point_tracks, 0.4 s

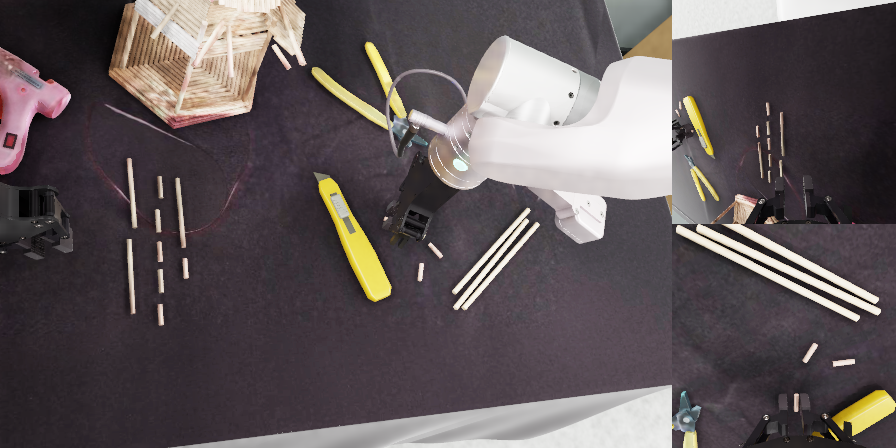R 63 -8 823, -32 35 88, -26 86 -44, 12. L -224 12 622, 27 29 92, -95 22 21, 18. Camera 709, 32 -36 -87
0: (450.2, 166.9, 0.717)
1: (401.2, 202.6, 0.830)
2: (394.2, 229.6, 0.816)
10: (-68.2, 187.9, 0.512)
11: (23.6, 245.2, 0.626)
12: (66.6, 234.9, 0.618)

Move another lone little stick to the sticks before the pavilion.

0: (446.9, 170.3, 0.721)
1: (398.0, 207.0, 0.832)
2: (391.3, 232.0, 0.819)
10: (-67.8, 188.2, 0.512)
11: (23.5, 245.6, 0.626)
12: (67.3, 235.0, 0.618)
